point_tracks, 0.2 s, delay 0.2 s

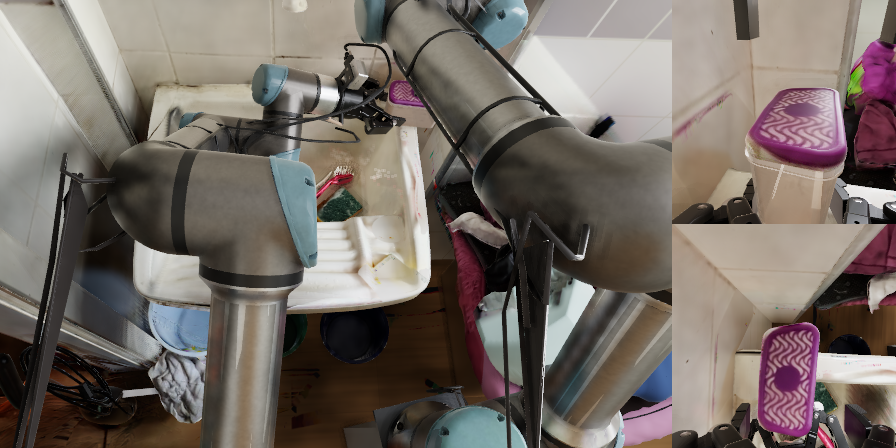R 157 -285 918, -10 39 91, 8 92 -39, 77. L 130 -247 1024, 83 2 55, 22 90 -38, 59. Camera 862, 10 -40 -91
0: (435.0, 29.3, 0.808)
1: (413.4, 57.3, 0.936)
2: (420.8, 97.4, 0.899)
10: (350.8, 100.7, 0.958)
11: (401.1, 125.0, 1.009)
12: (391.2, 95.6, 1.039)

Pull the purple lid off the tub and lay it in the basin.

0: (435.0, 29.1, 0.808)
1: (413.4, 57.1, 0.936)
2: (420.8, 97.3, 0.898)
10: (350.5, 102.0, 0.952)
11: (398.4, 118.6, 1.011)
12: (393.6, 103.8, 1.026)
